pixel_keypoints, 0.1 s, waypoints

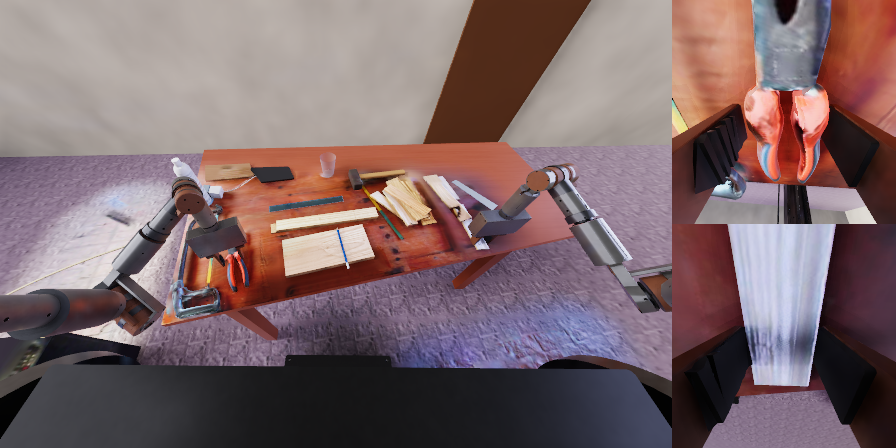R 525 57 778, 1 59 80, 99 -9 6, 42. L -354 116 732, 9 73 68, 92 -32 23, 55. Base. Head 0 53. Camera 678, -1 -60 -80

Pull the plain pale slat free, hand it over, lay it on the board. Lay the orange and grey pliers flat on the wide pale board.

R668495477644526481650525477 L378511475400545473390551486 B500500500 E500499
